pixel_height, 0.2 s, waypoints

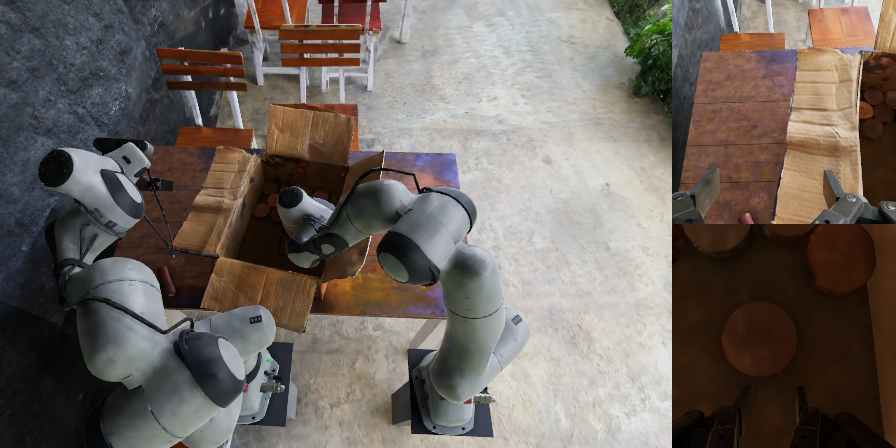R -104 1207 591, 5 99 9, 94 -2 -35, 40. L -480 852 589, 3 87 49, 100 0 -7, 87. Camera 1242, 0 87 49, 100 0 0

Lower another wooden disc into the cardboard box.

R302244027501498502493 L153186390500500500501
